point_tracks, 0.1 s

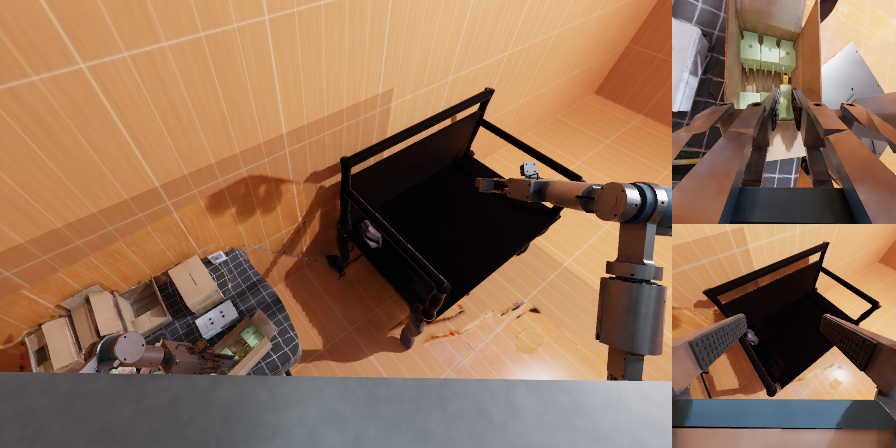R 407 -106 814, 0 -21 98, 100 1 0, 93. L -302 398 927, 48 38 79, 71 36 -60, 16. Base. Camera 1048, 0 -61 -79
0: (522.8, 186.8, 0.696)
1: (473.8, 182.1, 0.813)
2: (518.1, 182.6, 0.814)
10: (197.8, 359.4, 0.832)
11: (234.9, 365.2, 0.916)
12: (228.5, 357.6, 0.937)
base: (0.000, 0.000, 0.000)

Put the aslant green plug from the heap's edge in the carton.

0: (522.9, 186.8, 0.696)
1: (473.8, 182.1, 0.813)
2: (518.1, 182.7, 0.814)
10: (195.8, 357.2, 0.838)
11: (234.0, 365.0, 0.918)
12: (225.2, 354.3, 0.948)
